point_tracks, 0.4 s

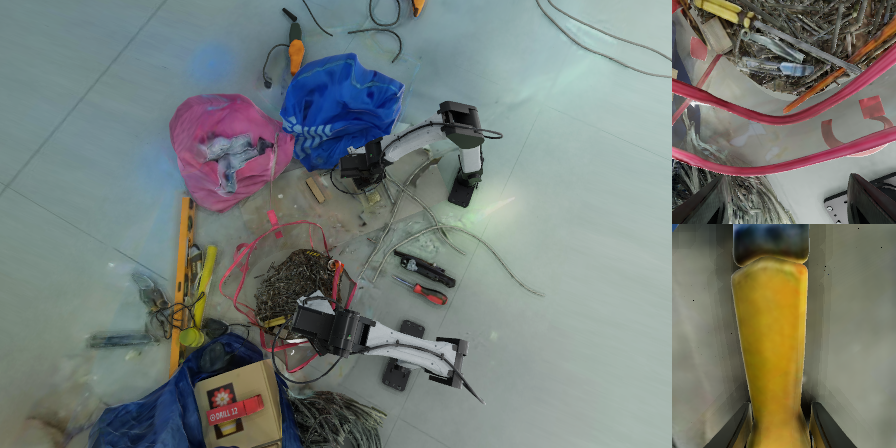R 98 -142 1369, -7 17 98, 90 -41 13, 30. L -24 264 1003, -19 25 95, 78 -55 29, 62. Camera 1281, 0 -29 -96
0: (370.1, 171.5, 1.251)
1: (358.2, 184.9, 1.366)
2: (371.4, 179.1, 1.372)
10: (335.0, 330.7, 0.888)
11: (339.0, 320.4, 1.015)
12: (312.9, 340.9, 0.990)

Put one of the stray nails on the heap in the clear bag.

0: (376.9, 174.2, 1.195)
1: (368.0, 186.2, 1.312)
2: (373.5, 183.7, 1.314)
10: (334.9, 330.7, 0.889)
11: (339.0, 320.3, 1.015)
12: (312.8, 341.0, 0.990)
